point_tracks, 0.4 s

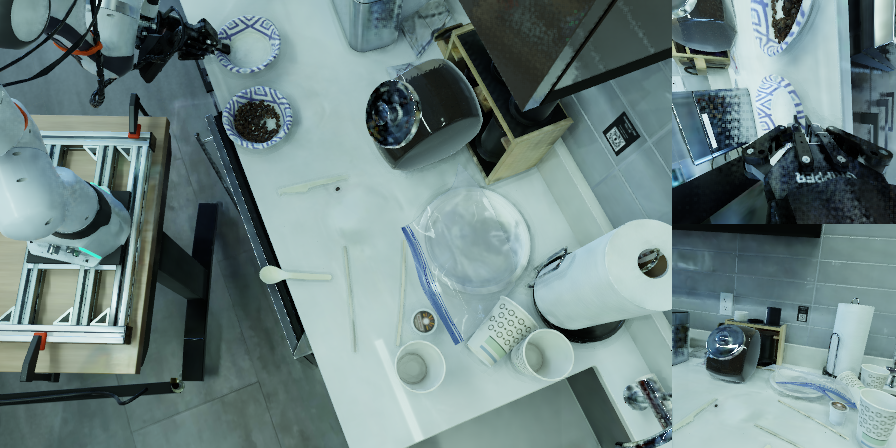R -258 -396 1215, 77 10 63, -63 30 72, 13. Camera 1071, 0 -30 -95
0: (172.7, 33.7, 1.139)
1: (226.6, 46.9, 1.204)
2: (219.8, 54.4, 1.227)

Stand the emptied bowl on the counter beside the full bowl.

0: (173.6, 34.9, 1.148)
1: (227.7, 47.6, 1.209)
2: (221.0, 55.4, 1.234)
